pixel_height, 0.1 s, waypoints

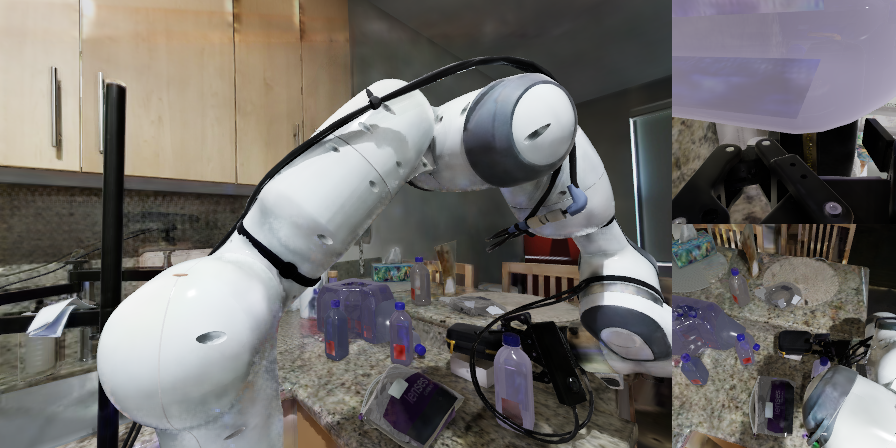R 385 292 663, -46 33 82, -14 -94 30, 64. Camera 404, 0 -3 100, 100 3 0

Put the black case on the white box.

R499354090500500497461
